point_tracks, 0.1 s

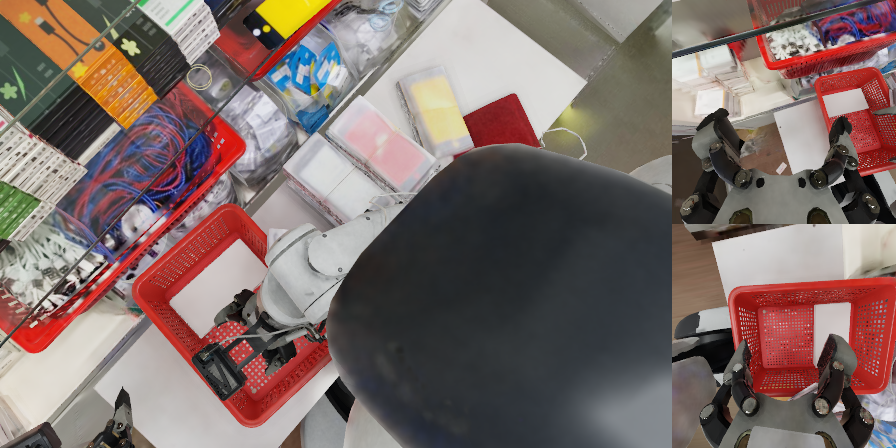R -128 175 960, -42 49 76, -64 -76 14, 97. L -332 248 844, -42 -59 69, 86 -51 9, 120. Camera 1100, 0 -19 -98
0: (277.0, 311.8, 0.869)
1: (273.3, 375.7, 0.952)
2: (223.5, 313.3, 0.968)
10: (92.5, 500.1, 0.761)
11: (125.2, 388.7, 0.850)
12: (27.7, 447.2, 0.838)

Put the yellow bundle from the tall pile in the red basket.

0: (304.2, 296.3, 0.861)
1: (286.5, 360.7, 0.943)
2: (246.6, 289.6, 0.961)
